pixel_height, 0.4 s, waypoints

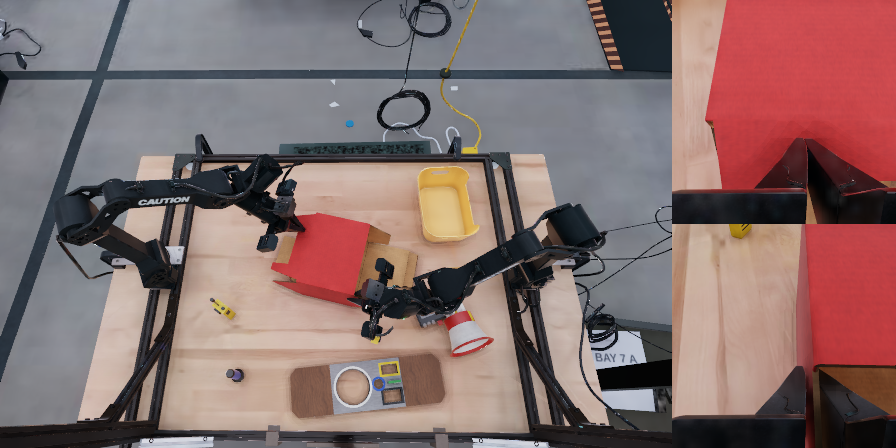R 25 944 229, -78 60 19, 24 0 97, 3. L -101 902 390, 68 71 -17, -24 -1 -97, 0. Camera 1032, -1 91 41, 100 2 0

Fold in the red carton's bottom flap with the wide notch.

R353298088500500500497 L301235102495501478500
